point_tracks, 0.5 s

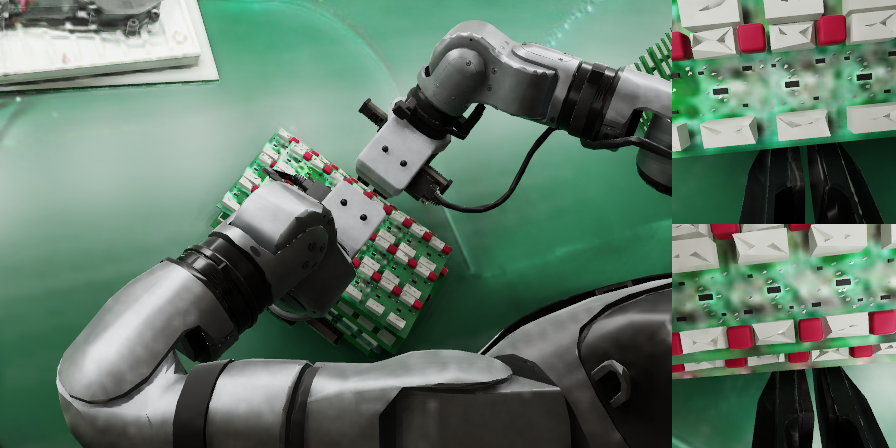R 27 -25 870, -50 65 57, -79 -62 2, 6. L -39 62 798, -10 18 98, 79 61 -3, 6. Camera 724, 33 -44 -84
0: (434.1, 107.3, 0.801)
1: (375.1, 206.0, 0.870)
2: (353.9, 189.3, 0.870)
10: (300.7, 277.7, 0.681)
11: (303.5, 302.7, 0.798)
12: (280.7, 284.9, 0.799)

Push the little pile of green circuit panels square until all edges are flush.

0: (431.4, 112.7, 0.799)
1: (371.8, 211.9, 0.866)
2: (350.5, 195.1, 0.866)
10: (305.2, 271.6, 0.685)
11: (308.4, 296.7, 0.802)
12: (285.0, 278.5, 0.803)
